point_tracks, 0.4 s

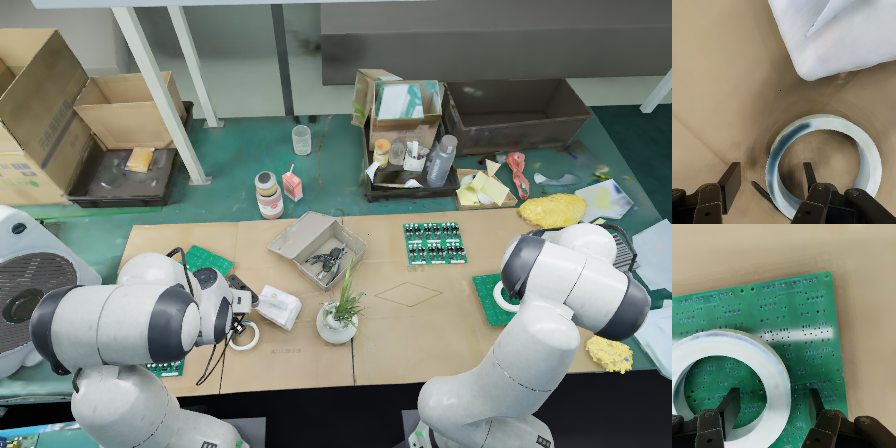R 624 235 1259, 0 56 83, 100 2 -1, 60. L -324 324 1215, 0 56 83, 75 55 -37, 55. Camera 1210, 0 -56 -83
0: (542.3, 279.5, 1.160)
1: (513.8, 295.5, 1.259)
2: (538.4, 296.0, 1.258)
10: (224.7, 312.3, 1.116)
11: (241.6, 334.0, 1.201)
12: (226.0, 318.6, 1.229)

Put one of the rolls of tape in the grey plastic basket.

0: (542.3, 279.1, 1.164)
1: (513.8, 294.9, 1.264)
2: (538.2, 295.3, 1.263)
10: (224.7, 312.3, 1.115)
11: (241.7, 334.0, 1.201)
12: (226.0, 318.6, 1.229)
